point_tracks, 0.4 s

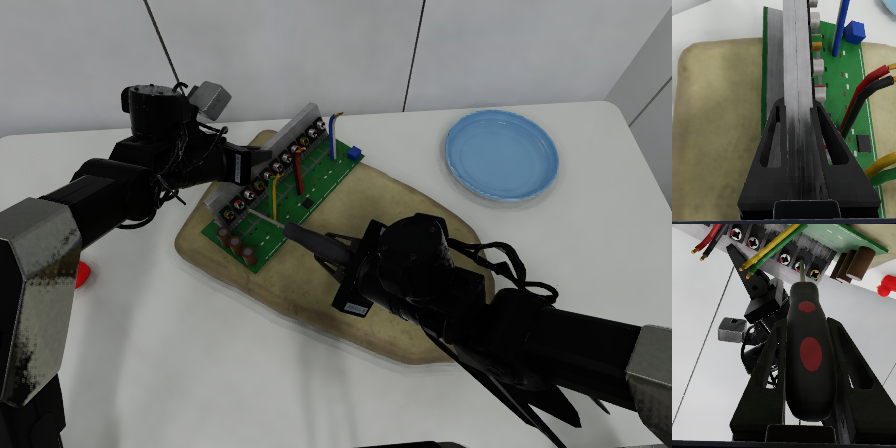R -11 30 551, -65 -29 70, -43 90 -2, 26. L -112 -108 673, 66 -23 72, 75 34 -57, 16. Camera 646, 0 -48 -88
0: (399.5, 285.8, 0.467)
1: (335.3, 231.5, 0.552)
2: (319.5, 265.1, 0.551)
10: (192.5, 164.1, 0.587)
11: (270.3, 156.6, 0.663)
12: (254.9, 150.7, 0.683)

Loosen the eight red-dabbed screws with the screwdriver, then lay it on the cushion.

0: (397.5, 285.6, 0.464)
1: (328.7, 240.0, 0.548)
2: (321.9, 254.5, 0.548)
10: (195.8, 165.0, 0.587)
11: (270.3, 158.5, 0.667)
12: (261.8, 155.2, 0.679)
